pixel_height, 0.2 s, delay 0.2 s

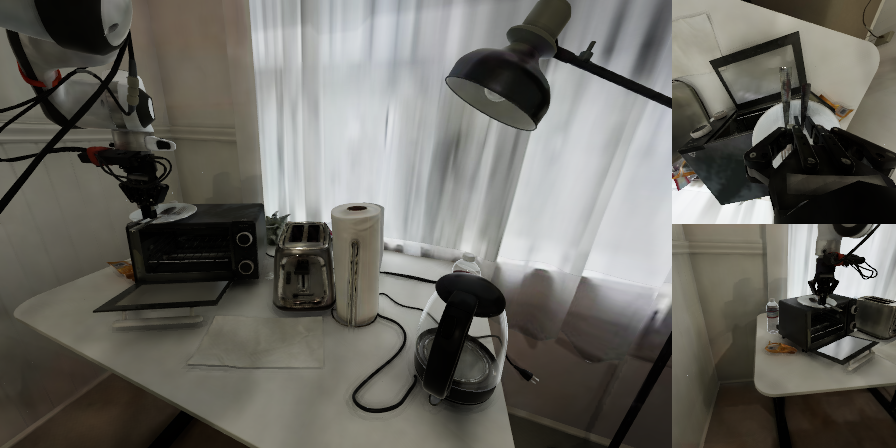R -515 235 700, -1 100 -2, -99 0 16, 18. Camera 470, 1 34 94, 100 -2 0

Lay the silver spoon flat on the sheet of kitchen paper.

R152215229502502498501
